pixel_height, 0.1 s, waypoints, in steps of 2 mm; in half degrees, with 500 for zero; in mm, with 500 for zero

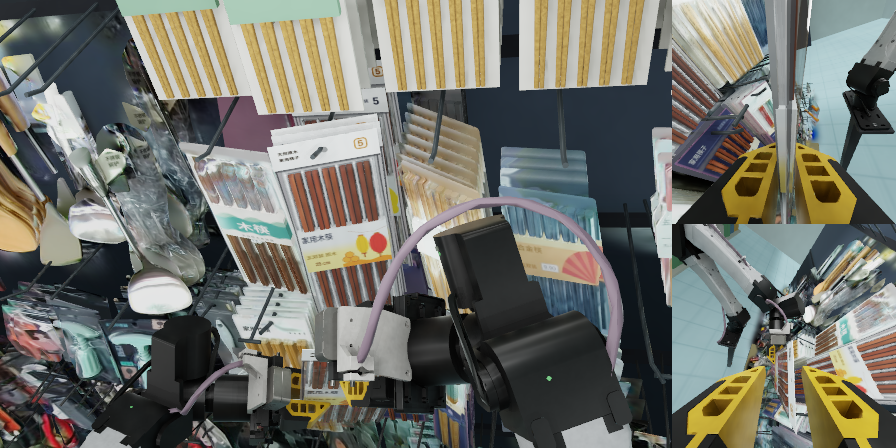R -80 521 376, -80 48 36, 10 -49 87, 35. L -152 724 466, 96 28 5, -4 29 -96, 9. Camera 1743, -12 67 73, 98 18 0

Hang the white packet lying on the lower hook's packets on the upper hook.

R342371613507479514501 L325394532457501487491
